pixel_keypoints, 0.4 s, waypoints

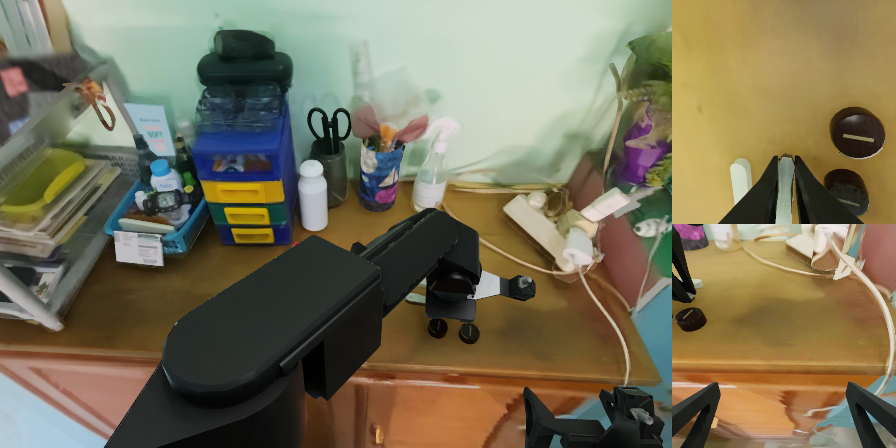R 309 233 517, 4 -39 92, 100 3 -3, 99. L 179 127 617, 20 51 84, -18 86 -48, 13. Camera 550, -1 -69 -72

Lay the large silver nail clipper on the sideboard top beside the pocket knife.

L617572498613626504614608494
